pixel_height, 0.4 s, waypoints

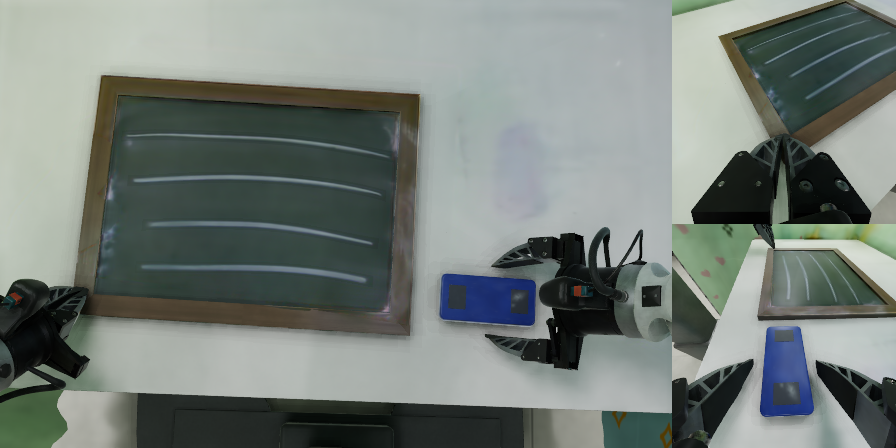R 196 933 91, -71 71 7, 10 0 100, 80. L -304 936 96, 33 81 48, 82 1 -58, 0. Camera 960, 0 98 19, 100 0 0

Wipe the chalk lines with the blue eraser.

R501300023501498500460 L078299018499499500500
